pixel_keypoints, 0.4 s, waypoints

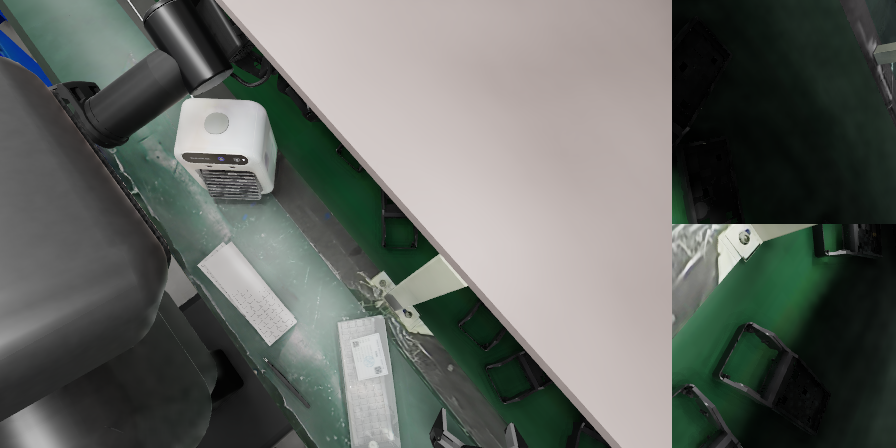R 239 325 667, 17 -56 81, 98 18 -8, 107. L 8 -249 745, 77 25 58, -12 96 -26, 107. Camera 841, 0 -26 -96

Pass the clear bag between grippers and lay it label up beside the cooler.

R576889536530807532600804546 L436363414476467417502375420
